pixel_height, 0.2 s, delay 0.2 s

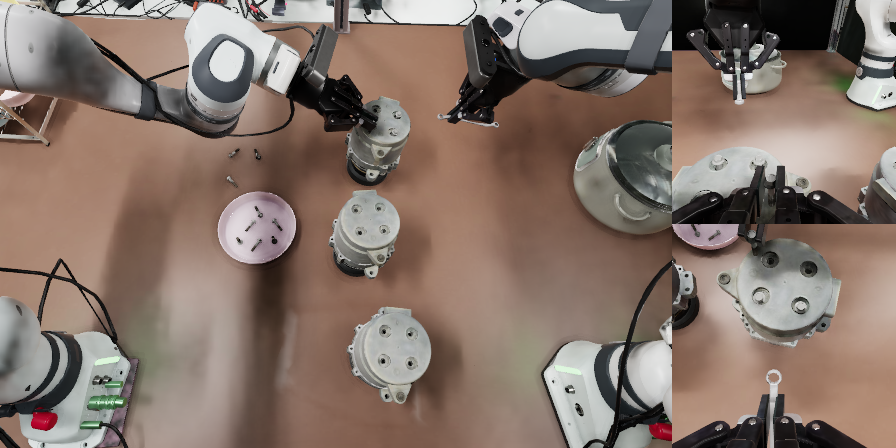R 253 613 484, -37 93 3, 1 -3 100, 7. L 77 608 464, 87 44 -23, -23 -7 -97, 13. Camera 838, 2 93 37, 100 -2 0

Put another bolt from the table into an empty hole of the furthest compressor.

R455116224500500500493 L373111238501498497487
